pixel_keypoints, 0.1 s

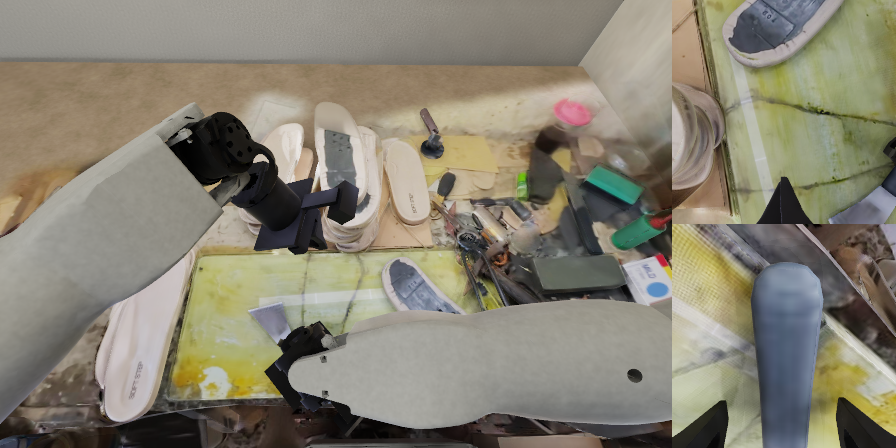R -51 232 522, -13 41 90, -73 58 -36, 57. L -25 32 471, 49 52 70, -16 84 -51, 0. Camera 585, 1 -52 -85

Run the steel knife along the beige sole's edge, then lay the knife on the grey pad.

R472708502484684499452732503 L433463500
